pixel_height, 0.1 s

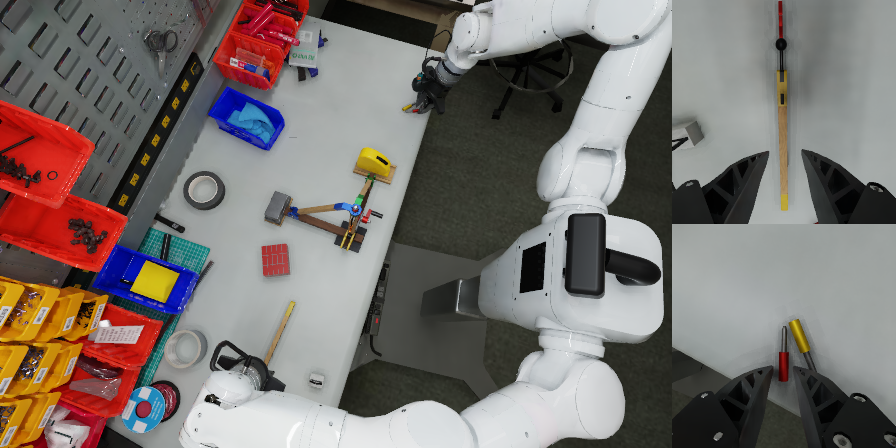R 252 947 626, -24 97 -3, -15 -1 99, 16. L -174 887 -91, 3 99 12, -91 -2 41, 28. Camera 966, 0 96 27, 100 0 0

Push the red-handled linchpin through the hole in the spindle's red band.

R418108017500500500484 L261364079500500500499
